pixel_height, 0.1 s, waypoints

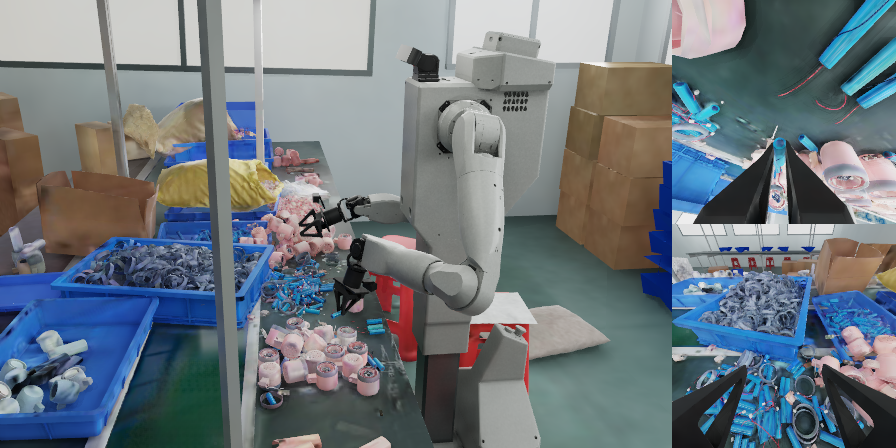R -120 741 1984, -93 36 -10, -11 0 99, 89. L 19 885 1640, -31 94 -10, 65 14 -75, 13. Camera 947, 0 34 94, 100 0 0

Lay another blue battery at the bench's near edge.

L342311063499499499490
